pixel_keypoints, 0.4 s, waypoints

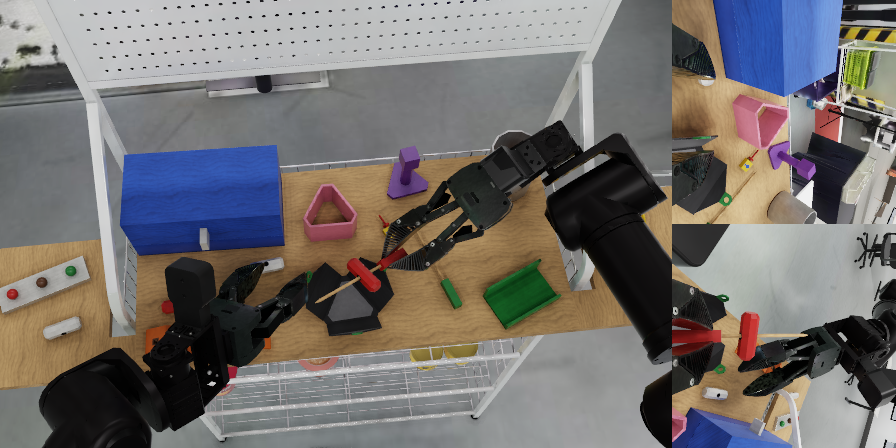R 76 45 938, -78 58 25, -55 -82 19, 11. L -75 68 990, 43 -46 78, 90 15 -40, 62. Camera 1100, 0 -43 -90

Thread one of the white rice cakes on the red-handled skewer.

R631472500561560501552541499 L400604500462560522406559513
